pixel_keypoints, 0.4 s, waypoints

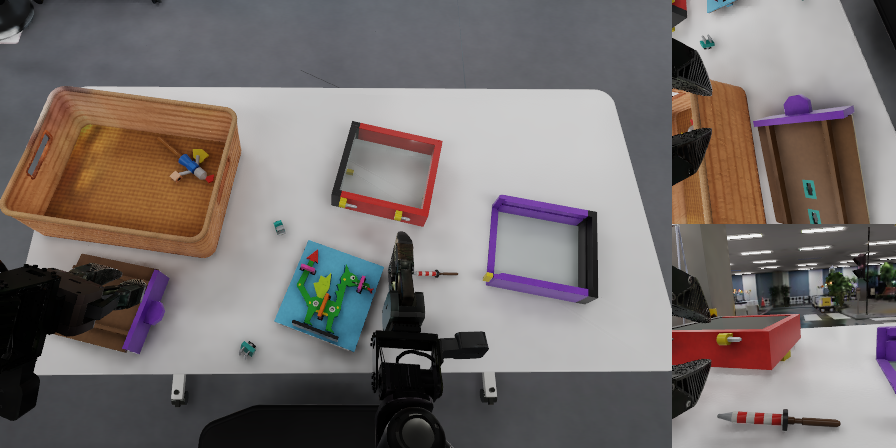R 112 31 865, 3 -80 59, -8 59 80, 35. L -313 81 730, 16 -9 98, -93 -34 12, 31. Camera 872, 2 -39 -92

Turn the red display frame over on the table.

R565577530565481531559505525 L239609500280573500308588500
